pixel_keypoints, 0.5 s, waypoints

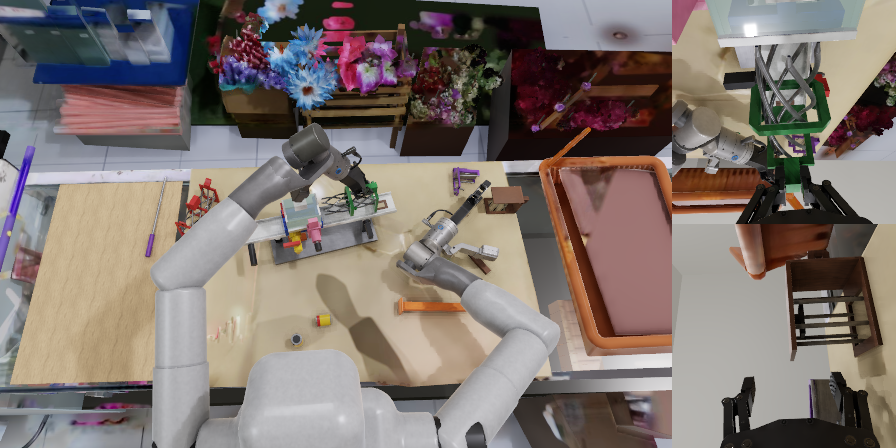R 389 -86 1190, 69 -66 30, 0 42 91, 70. L 74 -85 1057, 50 23 83, -24 -89 39, 14. Camera 1125, -1 -40 -92

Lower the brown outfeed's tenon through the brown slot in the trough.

R618496500650439497640465503 L506424508528444504531455509
